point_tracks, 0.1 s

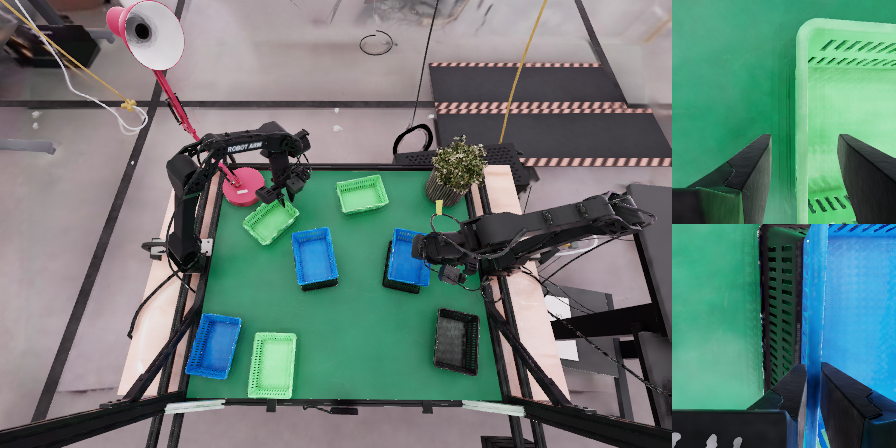R 263 102 838, -27 34 90, -94 -30 -17, 5. L -160 -73 977, 5 72 69, -67 54 -51, 30. Camera 922, -1 -40 -92
0: (457.0, 249.0, 0.730)
1: (434.0, 261.6, 0.840)
2: (425.9, 259.1, 0.836)
10: (280.5, 170.7, 0.894)
11: (281.1, 205.6, 0.964)
12: (292.7, 198.0, 0.990)

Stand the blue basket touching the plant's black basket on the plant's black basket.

0: (457.1, 249.2, 0.731)
1: (436.5, 262.5, 0.843)
2: (423.1, 258.3, 0.836)
10: (280.7, 173.0, 0.900)
11: (284.8, 205.3, 0.977)
12: (289.4, 202.2, 0.988)
